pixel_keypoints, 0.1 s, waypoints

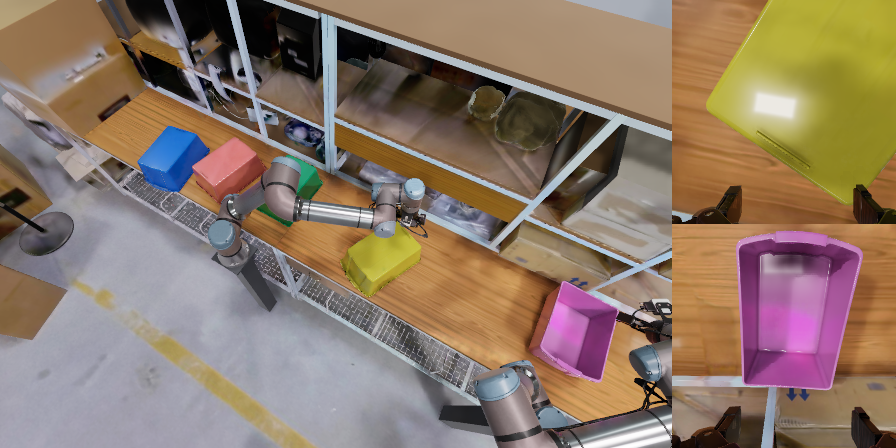R 955 322 1049, 22 8 97, -86 -45 24, 87. L 318 -6 1473, 10 41 91, -93 -28 23, 88. Camera 1479, 0 -48 -88

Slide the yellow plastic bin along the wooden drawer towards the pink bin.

L580486492566493497588511489
